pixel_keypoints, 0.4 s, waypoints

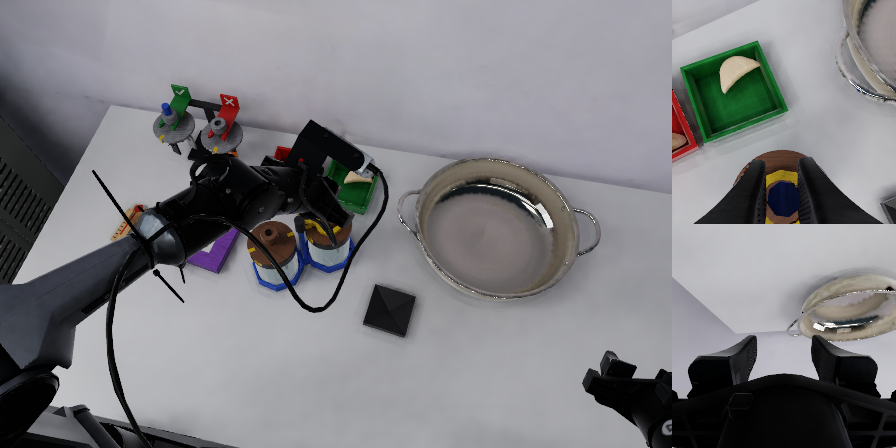R 353 173 571, 25 -21 95, -94 -31 17, 54. L -10 -50 702, 41 -7 91, 77 56 -30, 13. Camera 796, 0 -48 -88

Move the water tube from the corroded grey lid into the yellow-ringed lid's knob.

R841813500833737499764701501 L455469549501473543486458540
